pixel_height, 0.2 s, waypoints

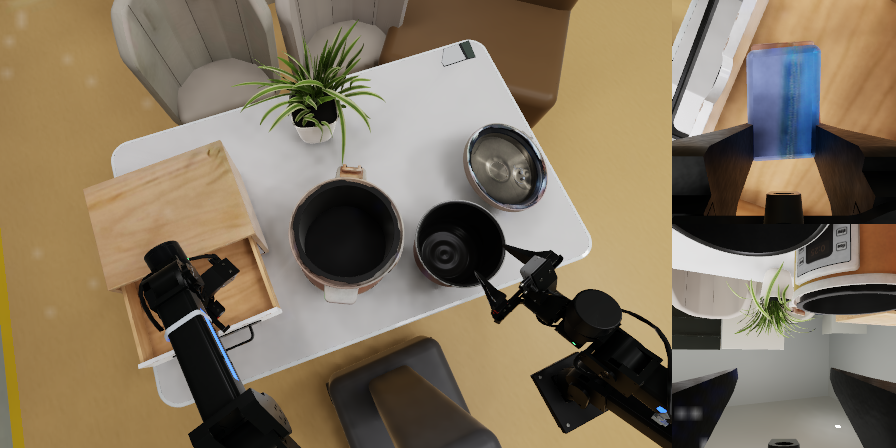R 305 733 139, -61 35 72, -76 3 -65, 78. L -294 840 59, -18 98 -9, -75 -8 66, 36. Camera 1064, 0 96 28, 100 0 0

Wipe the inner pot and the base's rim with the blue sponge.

R462262334499481496496 L213300237513456497464
